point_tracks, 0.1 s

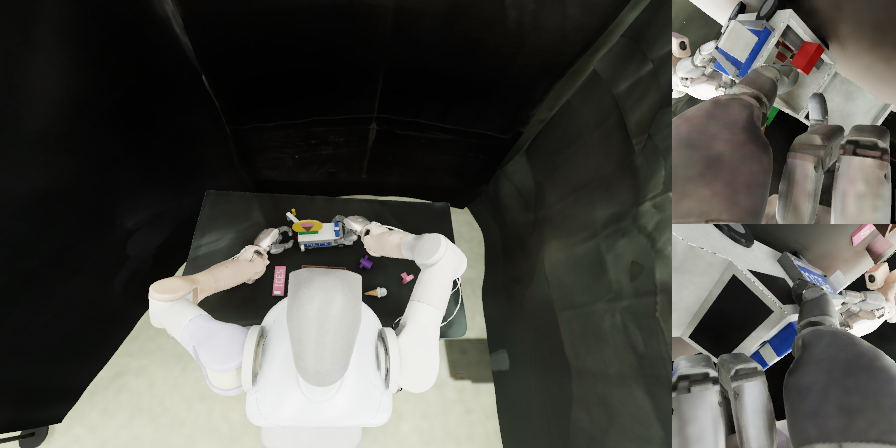R 6 40 1248, -60 39 70, 9 90 -42, 73, tips -57 -57 202, -56 -147 200, -22 -78 98, -3 -80 91, 16 -86 80. L -193 60 1244, 70 6 72, -24 -92 31, 20, tips -42 82 194, -40 109 194, -25 78 97, -3 80 94, 15 86 83. Camera 1219, 2 -44 -90
0: (355.1, 222.5, 1.164)
1: (336.4, 223.7, 1.268)
2: (338.3, 243.3, 1.228)
3: (-0.057, -0.057, 0.202)
4: (-0.056, -0.147, 0.200)
5: (-0.022, -0.078, 0.098)
6: (-0.003, -0.080, 0.091)
7: (0.016, -0.086, 0.080)
10: (267.4, 237.1, 1.158)
11: (290.5, 233.5, 1.250)
12: (292.3, 242.1, 1.238)
13: (-0.042, 0.082, 0.194)
14: (-0.040, 0.109, 0.194)
15: (-0.025, 0.078, 0.097)
16: (-0.003, 0.080, 0.094)
17: (0.015, 0.086, 0.083)

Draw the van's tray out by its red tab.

0: (355.1, 222.4, 1.164)
1: (336.6, 225.6, 1.263)
2: (338.1, 241.2, 1.232)
10: (269.0, 237.1, 1.164)
11: (291.8, 233.1, 1.257)
12: (293.7, 242.3, 1.244)
13: (-0.041, 0.082, 0.194)
14: (-0.040, 0.109, 0.193)
16: (-0.003, 0.080, 0.093)
